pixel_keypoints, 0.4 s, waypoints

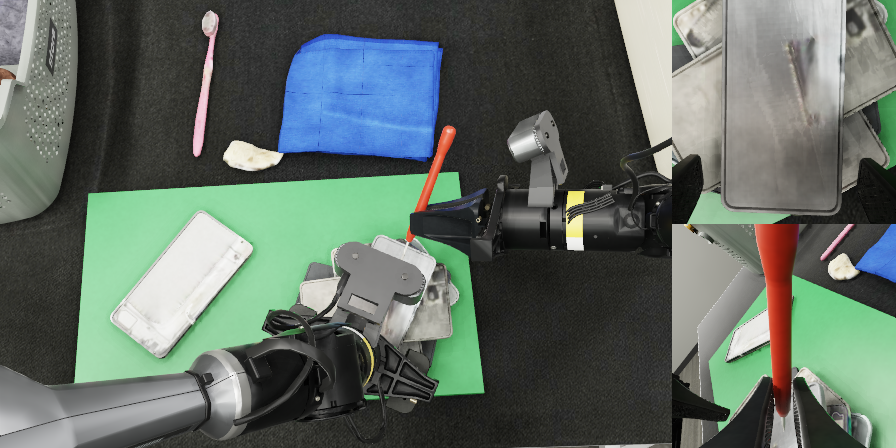R 88 -7 821, -93 -1 36, 34 -34 88, 11. L 24 122 816, 16 8 98, 91 38 -17, 86. Camera 854, -3 -39 -92

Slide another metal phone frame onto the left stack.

R711500501584505507589495495 L504704510575723507473656509
